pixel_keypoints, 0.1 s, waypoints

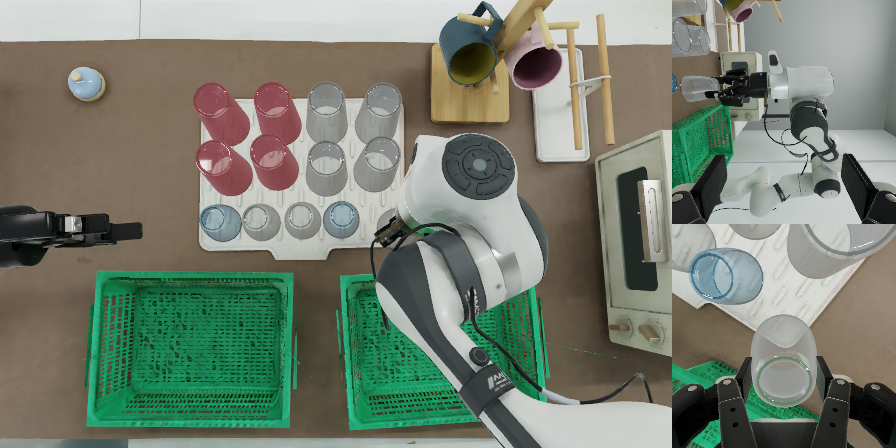R 115 -2 754, -6 14 99, 81 -57 13, 58. L -255 4 538, 100 -8 3, 2 -10 -99, 87. Camera 879, 2 -11 -99

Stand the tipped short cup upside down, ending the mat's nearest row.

R576476566554499561572481552 L193513511272494519309507508
